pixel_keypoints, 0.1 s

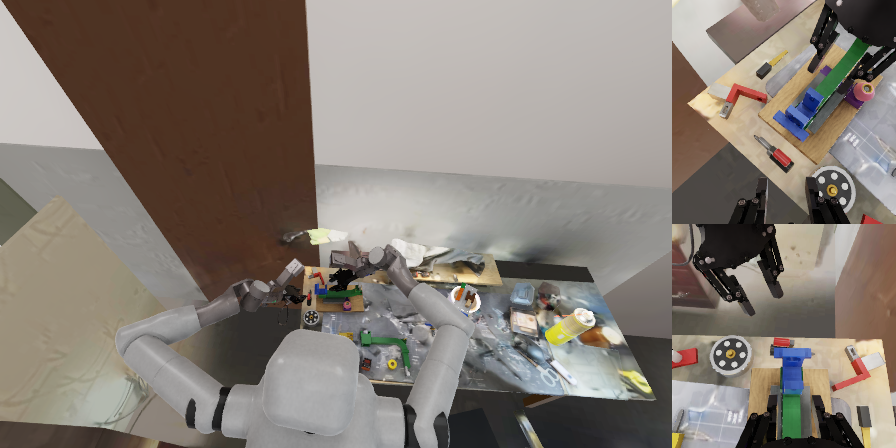R -15 245 1198, -71 48 53, -3 -76 65, 32. L -140 275 1169, 49 20 85, 67 55 -50, 34. Camera 1193, 2 -65 -76

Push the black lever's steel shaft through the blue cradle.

R518573500496601497496580503 L450612492473616497462601498
